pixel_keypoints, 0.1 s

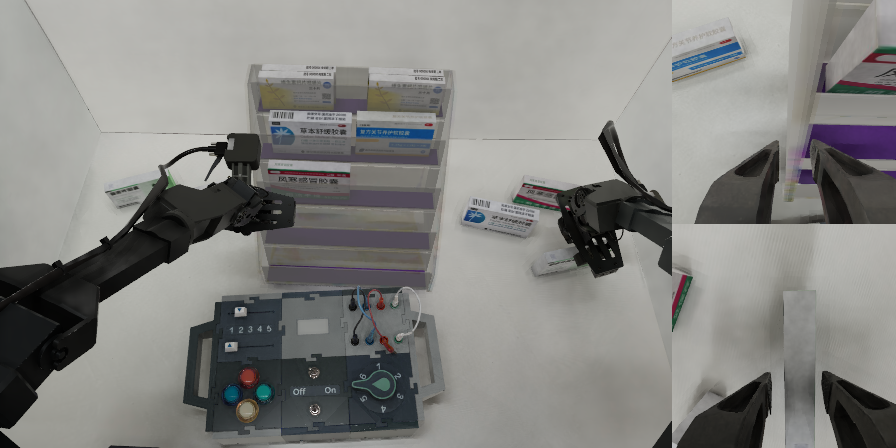R 427 47 884, 25 41 88, 21 86 -46, 33. L -132 -12 830, 3 5 100, 100 5 -3, 20. Camera 862, 0 -50 -87

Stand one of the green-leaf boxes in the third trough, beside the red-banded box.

R751500504732524502744559505 L406477498432483499413482499
